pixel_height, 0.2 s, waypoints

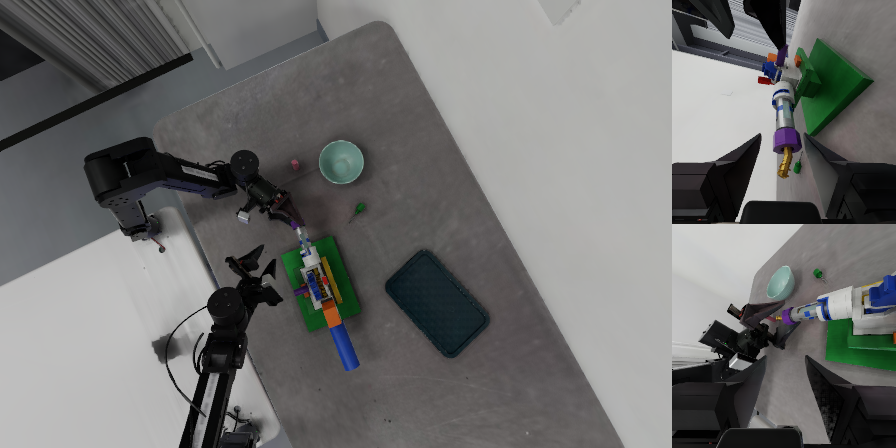R -166 794 11, 25 58 78, 40 67 -62, 50. L -97 839 94, 74 13 -66, -24 97 -8, 55. Camera 936, 0 99 11, 100 0 0

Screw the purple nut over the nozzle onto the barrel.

R266256142500500500501 L299221093492496522500
